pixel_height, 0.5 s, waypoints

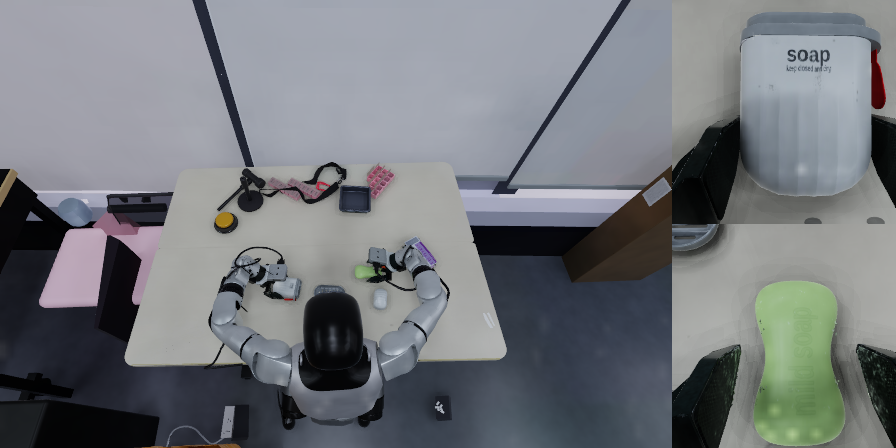R 112 1110 494, -69 73 2, 6 2 100, 66. L -171 1110 437, 59 80 -9, -11 -3 -99, 67. Camera 1133, 0 85 52, 100 0 0

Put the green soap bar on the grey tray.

R369272020500500499499 L284287023500500500459
